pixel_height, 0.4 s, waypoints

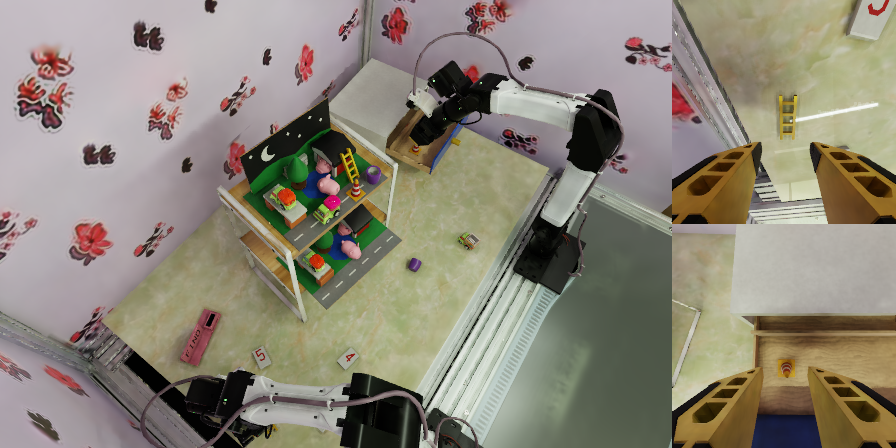R 220 866 814, -45 85 29, 53 0 85, 43. L -154 965 116, 0 100 0, 76 0 65, 50. Camera 1024, 0 86 52, 100 0 0

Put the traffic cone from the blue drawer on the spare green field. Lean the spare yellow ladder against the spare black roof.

R415144109502501503501 L265421015501500501501
